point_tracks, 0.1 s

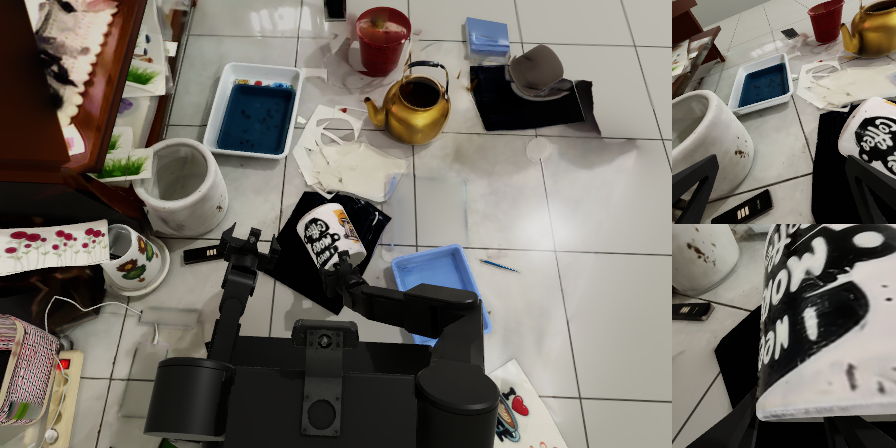R -23 131 1425, -51 -39 77, 86 -25 45, 46. L -212 23 1244, 8 -69 71, 94 30 18, 99. Camera 1438, 0 -42 -91
0: (350.0, 288.3, 1.333)
1: (318.7, 271.7, 1.411)
2: (337.9, 265.3, 1.440)
10: (243.7, 268.3, 1.158)
11: (276.1, 239.6, 1.254)
12: (231.2, 226.0, 1.233)

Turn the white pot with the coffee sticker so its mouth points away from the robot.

0: (346.3, 287.9, 1.339)
1: (315.1, 271.5, 1.416)
2: (334.5, 265.0, 1.446)
